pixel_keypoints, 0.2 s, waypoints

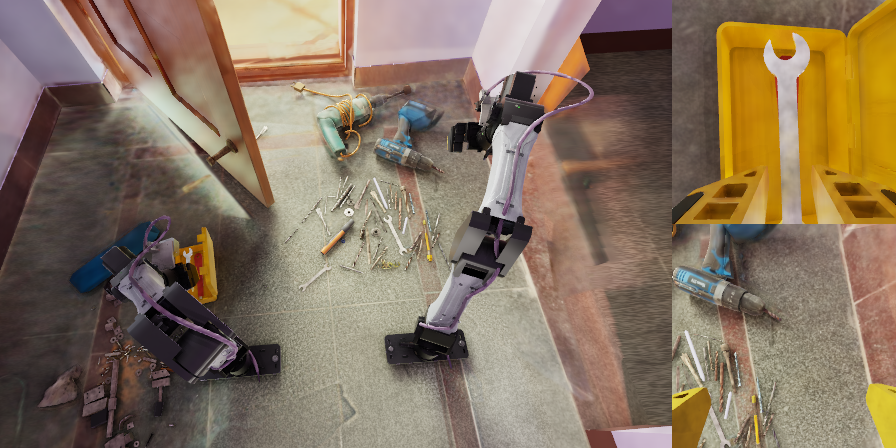R 342 -192 893, 3 -2 100, 100 6 -3, 94. L -387 136 948, 10 2 99, 95 -30 -9, 25. Camera 964, -1 -47 -88

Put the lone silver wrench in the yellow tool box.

R659366500614381500664385500 L328588514358578513351581511
